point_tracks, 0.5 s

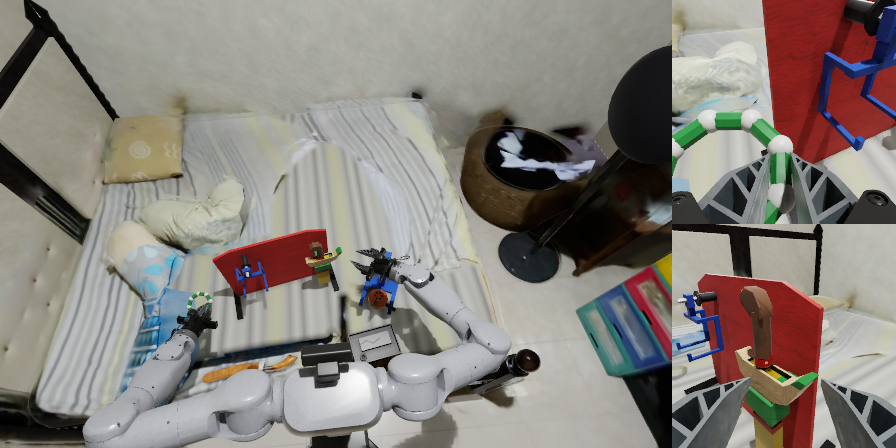R 76 126 1300, -85 -29 44, 49 -73 48, 45. L -475 308 1270, 11 -47 88, 99 11 -6, 13. Camera 1524, -2 -55 -84
0: (384.5, 267.7, 1.247)
1: (351.8, 263.6, 1.284)
2: (359.7, 250.4, 1.316)
10: (193.4, 330.3, 1.165)
11: (213.0, 307.1, 1.269)
12: (204.5, 305.9, 1.271)

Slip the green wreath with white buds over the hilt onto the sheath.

0: (384.5, 267.7, 1.247)
1: (351.7, 263.7, 1.284)
2: (359.8, 250.3, 1.316)
10: (209.7, 317.0, 1.144)
11: (229.9, 292.9, 1.240)
12: (224.8, 291.6, 1.243)
